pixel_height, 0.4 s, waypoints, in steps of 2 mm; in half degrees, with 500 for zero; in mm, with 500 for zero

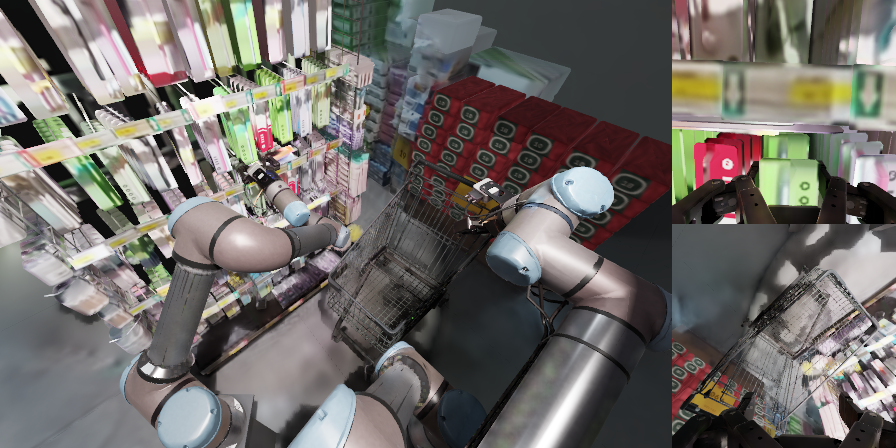R 370 533 445, 0 88 47, -100 -1 2, 87. L -291 583 816, -63 -16 76, -77 1 -64, 60. Camera 1575, 2 75 66, 100 -3 0

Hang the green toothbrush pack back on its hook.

R474233521500500500501 L247156495500501500460
